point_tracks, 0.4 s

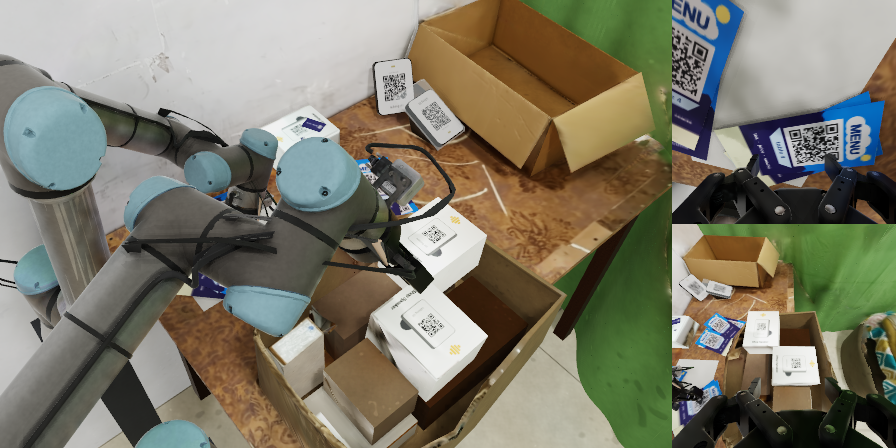R 84 52 865, 34 33 88, 65 59 -48, 88. L -239 92 1356, -29 82 49, 82 48 -32, 88. Camera 1126, 0 -65 -76
0: (371.1, 233.9, 0.760)
1: (370.2, 238.3, 0.891)
2: (423.8, 285.7, 0.839)
10: (239.1, 220.9, 1.297)
11: (246.2, 278.3, 1.339)
12: (208.8, 253.8, 1.372)

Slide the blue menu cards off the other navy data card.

10: (211.1, 260.2, 1.261)
11: (215.9, 322.6, 1.278)
12: (176.9, 298.9, 1.315)
